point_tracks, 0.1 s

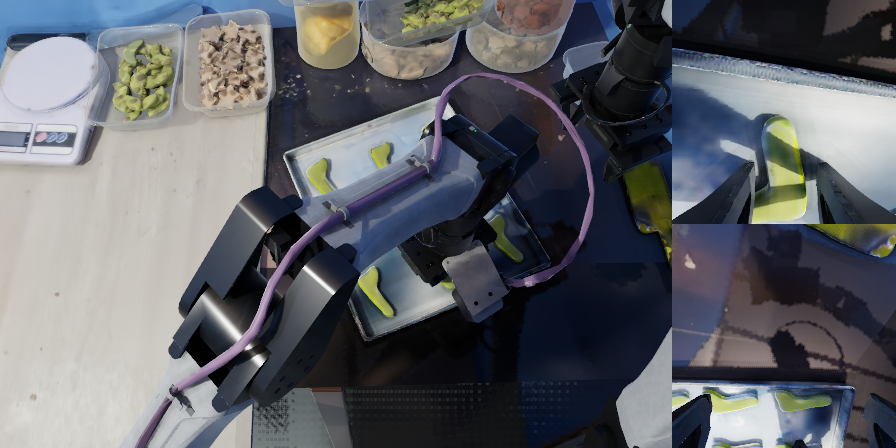R 305 -91 689, 4 47 88, 40 80 -45, 79. L 131 55 742, 4 47 88, -85 48 -22, 32. Camera 688, -5 -46 -88
0: (632.4, 77.9, 0.583)
1: (567.2, 118.0, 0.711)
2: (617.1, 179.3, 0.667)
10: (450.5, 223.0, 0.636)
11: (421.2, 277.1, 0.737)
12: (453.7, 256.9, 0.748)

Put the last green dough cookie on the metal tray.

0: (632.4, 78.0, 0.583)
1: (567.0, 117.9, 0.711)
2: (617.3, 179.6, 0.666)
10: (451.1, 214.1, 0.615)
11: (420.5, 271.4, 0.715)
12: (454.6, 250.4, 0.727)
